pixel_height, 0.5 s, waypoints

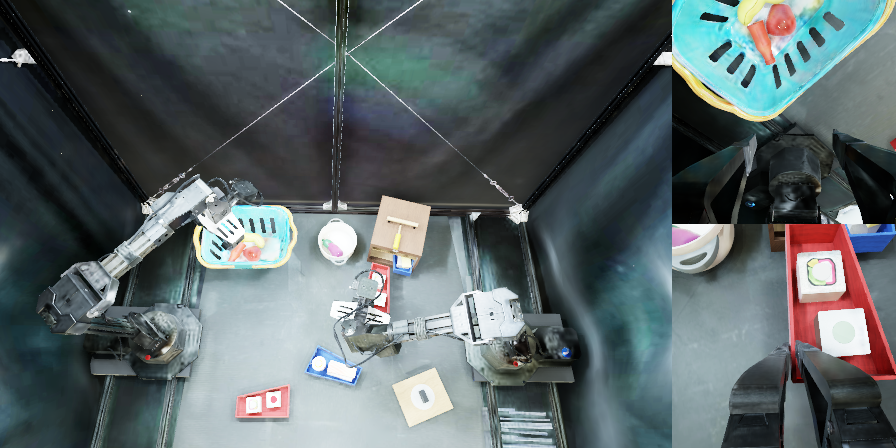R 96 1175 333, 17 73 67, 97 1 -26, 2. L -271 998 436, -2 100 -2, 74 0 -67, 62. Camera 1252, 1 90 43, 100 -2 0

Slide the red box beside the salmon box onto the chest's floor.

R363302062501499498498 L221239254500500500499
